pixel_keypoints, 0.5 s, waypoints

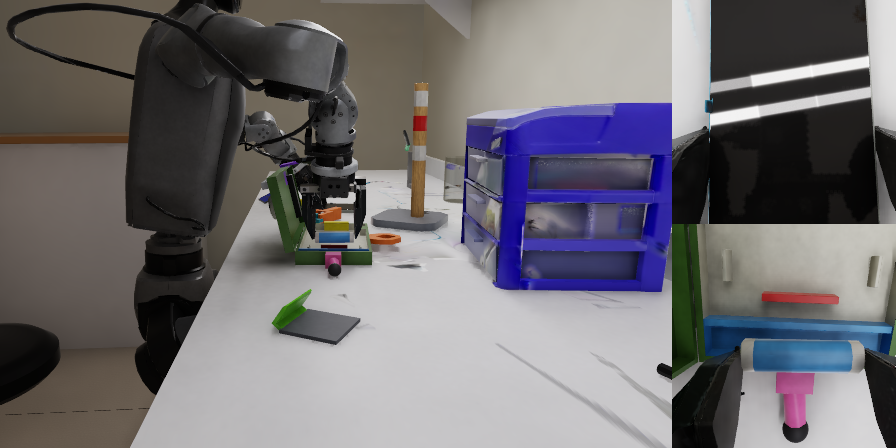R -2 10 711, 0 91 42, 100 -1 1, 55. L -32 -43 1131, 59 80 12, -8 21 -97, 73. Camera 208, 0 -98 -21

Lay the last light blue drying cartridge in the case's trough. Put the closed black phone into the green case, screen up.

R496401502485520503509520500 L455408500485476518487469483
